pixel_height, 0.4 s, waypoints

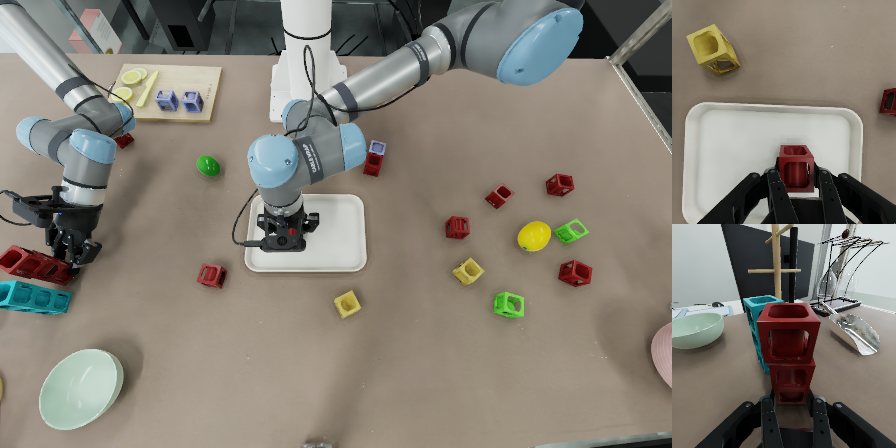R -611 679 183, -38 57 -72, -89 0 47, 45. L -79 658 268, 0 100 1, -100 0 -4, 45. Camera 700, 4 91 41, 100 -5 0

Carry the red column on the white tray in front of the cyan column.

R067267019500500500516 L291234040500501500460
